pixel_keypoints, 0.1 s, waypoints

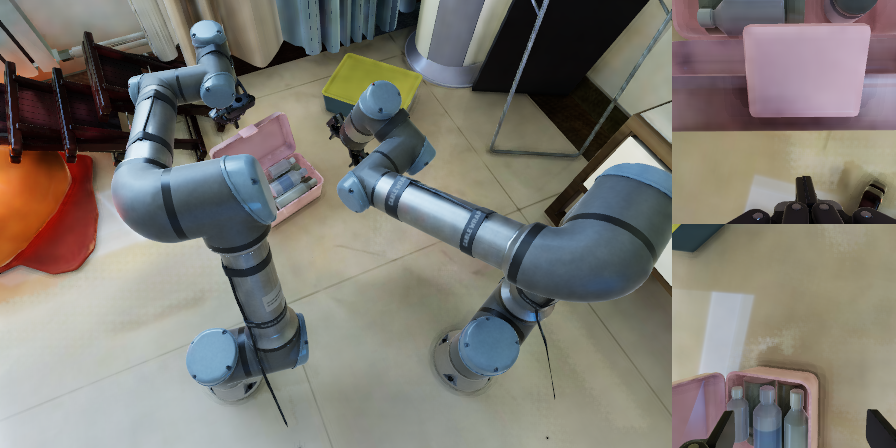R 17 -197 1051, -24 15 96, 57 82 1, 88. L -300 -298 1158, -3 43 90, -79 55 -28, 1. Camera 1075, -1 -47 -88

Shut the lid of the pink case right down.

R520367498496367499517416498 L391308499398352500402350498
